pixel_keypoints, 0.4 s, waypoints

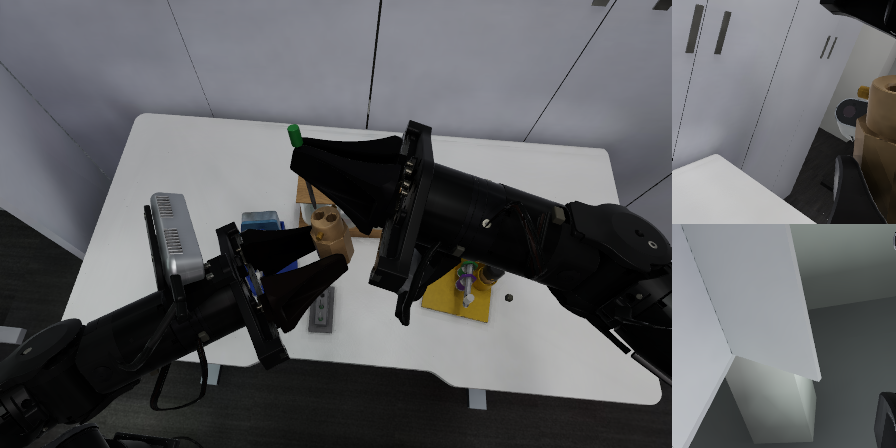R -19 -42 292, -95 -32 -2, -24 75 -62, 2. L -11 23 359, 90 -41 16, 40 62 -67, 30. Camera 858, 0 -42 -91

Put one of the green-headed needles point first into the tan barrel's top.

R634489505479392506473416516 L357632500492551529483528473
